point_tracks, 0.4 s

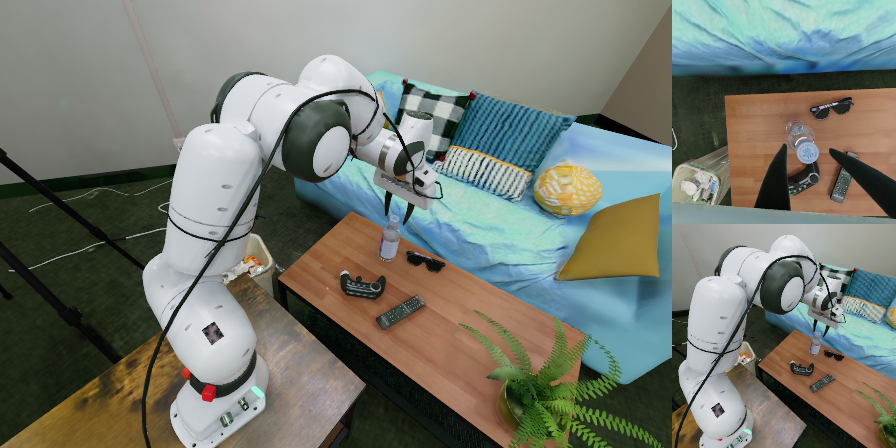R 198 -21 986, -2 72 69, 73 48 -48, 63. Camera 873, 2 -71 -70
0: (402.0, 188.6, 0.903)
1: (385.4, 211.9, 1.005)
2: (406.1, 223.6, 0.966)

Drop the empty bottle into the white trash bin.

0: (401.1, 191.9, 0.910)
1: (385.6, 214.7, 1.013)
2: (404.8, 225.8, 0.976)
